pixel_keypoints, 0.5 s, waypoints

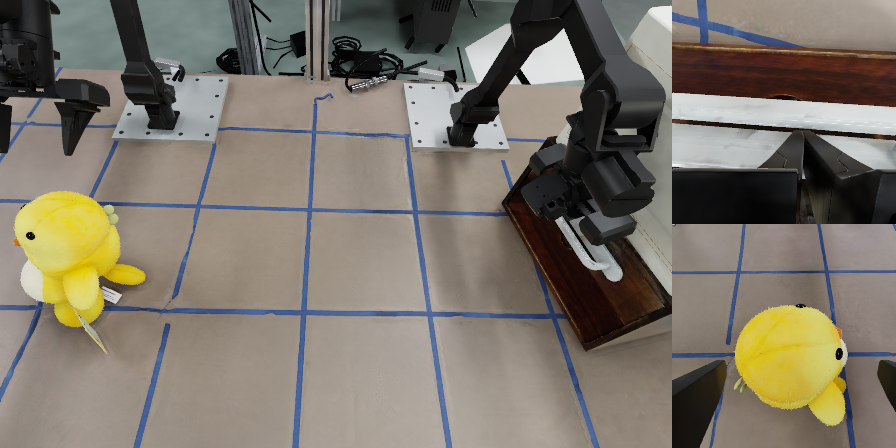R -424 -110 535, -4 99 15, -100 -3 -3, 86. L 408 -15 657, 32 54 78, -22 -76 61, 0. Camera 690, 4 -55 -83

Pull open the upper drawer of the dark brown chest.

R195251500242386500162382500 L742427515727486513733498513
